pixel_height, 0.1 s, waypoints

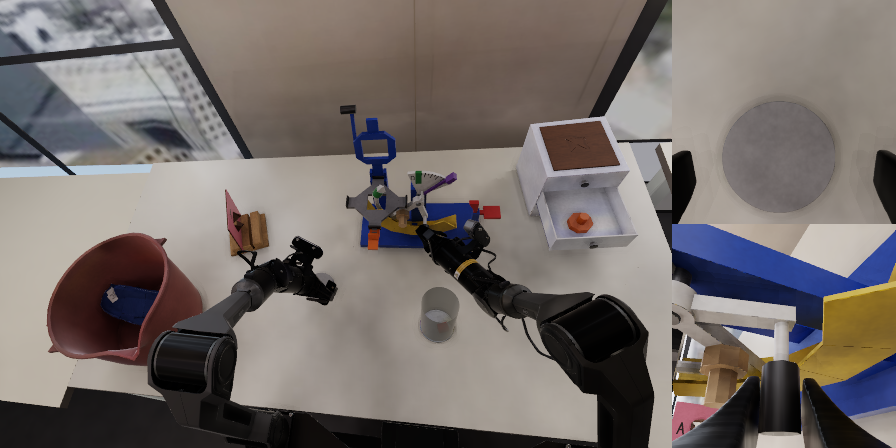R 62 794 441, -49 26 83, 41 91 -5, 19. L -208 844 361, 21 92 32, 84 0 -54, 99. Camera 892, -16 84 52, 98 18 0

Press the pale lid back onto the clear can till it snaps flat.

R424235093498500500481 L316282046499500500501
